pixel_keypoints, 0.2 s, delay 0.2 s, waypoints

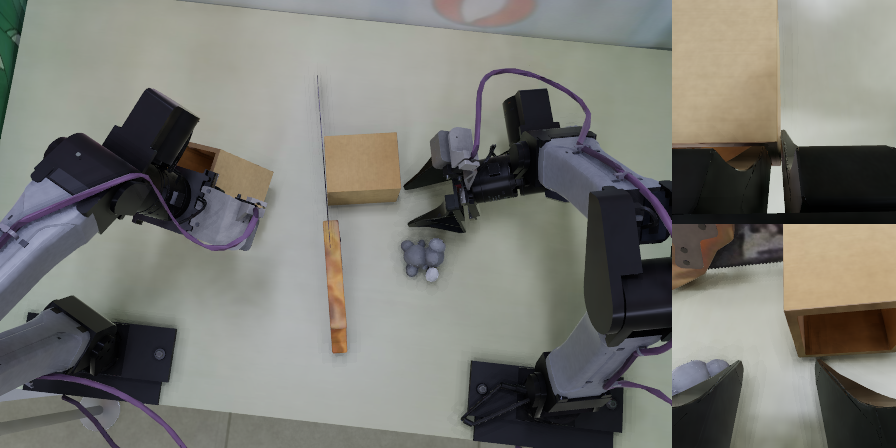R 109 -29 969, -95 16 28, -6 -94 34, 54. L -195 -29 897, 33 15 93, -32 95 -4, 6. Camera 978, 0 -20 -98

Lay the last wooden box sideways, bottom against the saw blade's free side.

R685419432601496462594396457 L292452537371485508373464507
